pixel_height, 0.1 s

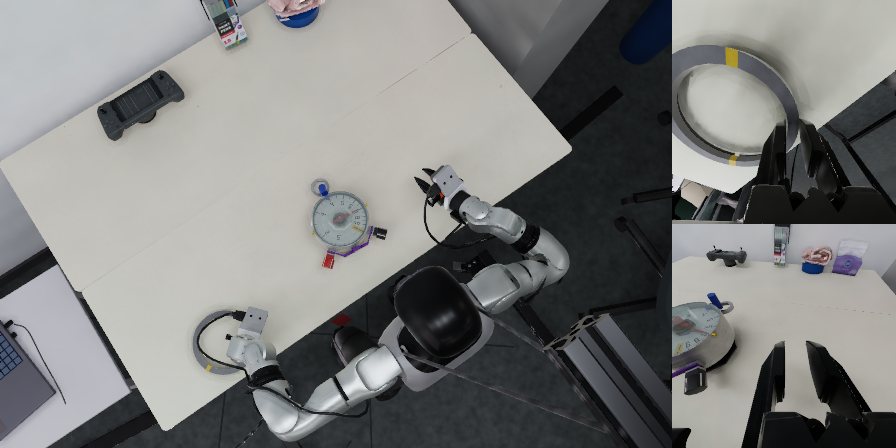R 185 1305 372, -65 42 64, 70 0 71, 21. L -206 1413 -11, 0 100 0, 97 0 -26, 12. Camera 1440, -1 98 20, 100 1 0

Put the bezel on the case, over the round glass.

R423176135500500500499 L256342060501504500488
